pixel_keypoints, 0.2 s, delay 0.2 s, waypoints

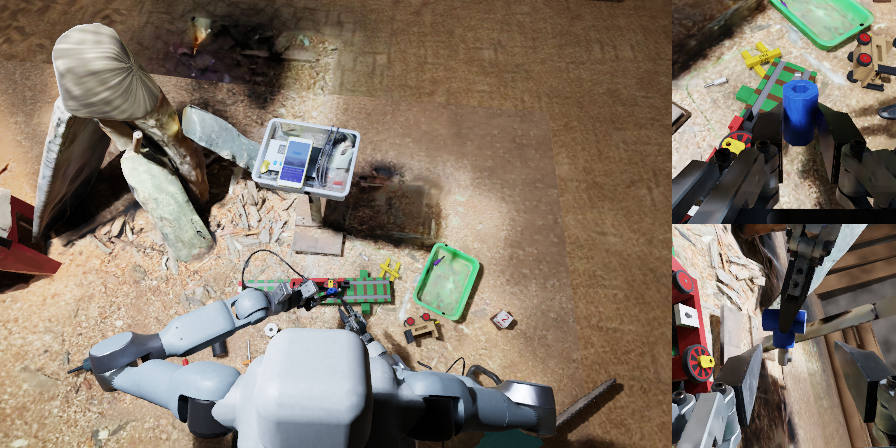R 18 270 1268, -53 -68 51, 18 -67 -72, 50. L -21 232 1303, 75 -2 66, 42 79 -45, 20. Camera 1568, 0 -40 -92

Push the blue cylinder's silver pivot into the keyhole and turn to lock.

R526667499503632502507613496 L463600514491603521489594512
